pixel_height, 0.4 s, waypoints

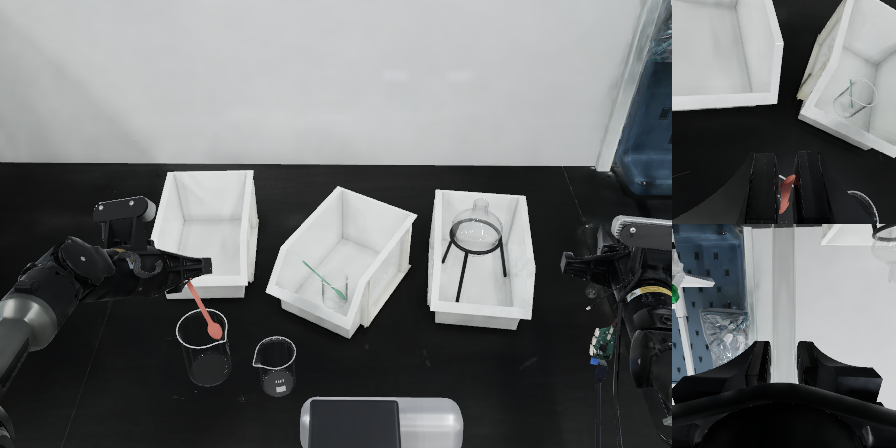R 356 591 643, 12 14 98, -99 1 12, 17. L -204 650 644, 37 64 67, 92 -32 -21, 6. Camera 843, 0 66 75, 100 0 0

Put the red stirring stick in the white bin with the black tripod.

R620237253501500500483 L201242241530508510494
